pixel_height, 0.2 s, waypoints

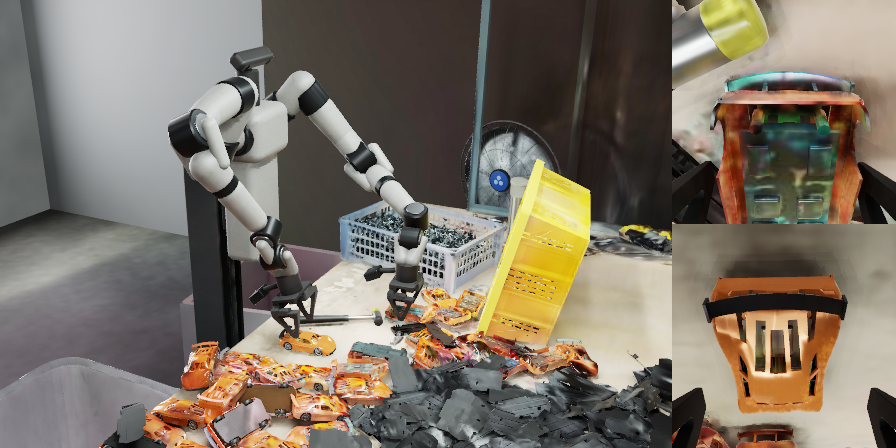R -81 807 1509, 26 96 -7, 35 -2 94, 85. L 179 840 1649, 0 100 0, 35 0 93, 75. Camera 864, 0 34 94, 100 0 0

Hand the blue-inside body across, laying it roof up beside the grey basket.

R310311089524506508501 L406310024501500499469
